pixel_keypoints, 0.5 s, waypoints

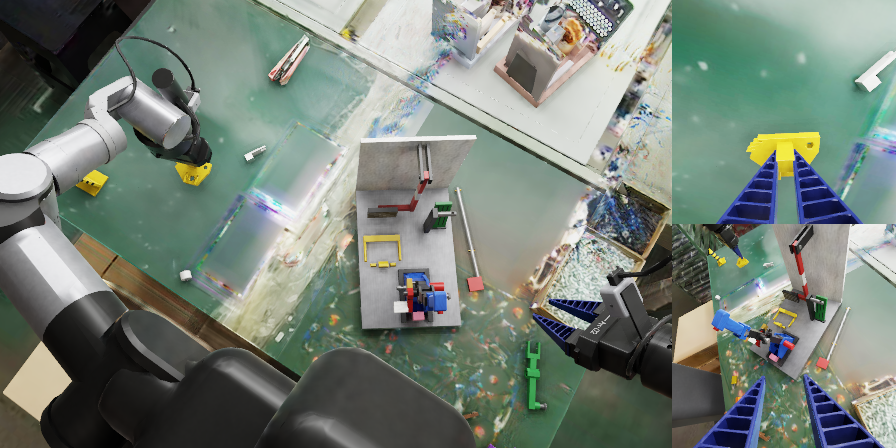R 322 131 821, -61 -29 74, 75 -50 43, 40. L -307 -131 1143, 0 14 99, 97 23 -4, 16. Camera 1130, 0 -28 -96

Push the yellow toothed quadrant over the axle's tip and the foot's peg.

R788681500696646499721611501 L368463482394454482386445481
